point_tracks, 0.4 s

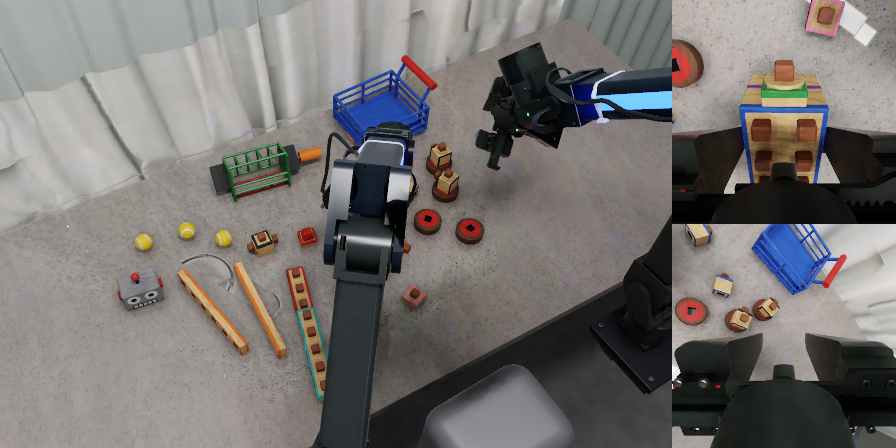R 251 -174 1138, -25 -2 97, 29 -95 5, 45. L 75 23 1163, -2 53 85, -48 74 -47, 63. Camera 1037, -1 -59 -81
0: (519.8, 112.0, 1.022)
1: (478.1, 140.1, 1.136)
2: (488.9, 103.8, 1.140)
10: (384.8, 198.4, 1.062)
11: (367.9, 255.3, 1.144)
12: (389.6, 219.6, 1.183)

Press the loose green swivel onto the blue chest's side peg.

0: (520.4, 112.5, 1.022)
1: (478.5, 141.0, 1.136)
2: (489.5, 104.6, 1.140)
10: (399.5, 208.9, 1.066)
11: (374.0, 252.4, 1.157)
12: (385.0, 234.9, 1.179)
